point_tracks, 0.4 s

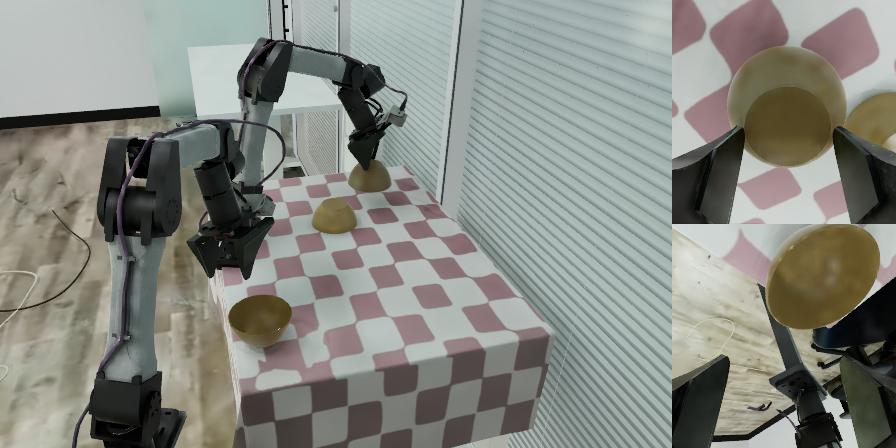R -197 85 1035, 24 90 36, 84 0 -55, 86. L 91 -171 1484, 48 82 31, -28 48 -83, 68. Camera 725, 0 -86 -50
0: (208.4, 211.1, 0.991)
1: (209.0, 268.9, 1.064)
2: (250.8, 271.3, 1.006)
10: (348.8, 119.9, 1.447)
11: (366.3, 166.1, 1.447)
12: (374.0, 153.4, 1.520)

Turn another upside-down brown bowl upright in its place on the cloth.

0: (208.4, 211.3, 0.992)
1: (208.9, 269.1, 1.064)
2: (251.0, 271.5, 1.006)
10: (339.6, 120.3, 1.386)
11: (358.2, 166.3, 1.396)
12: (365.4, 159.2, 1.435)
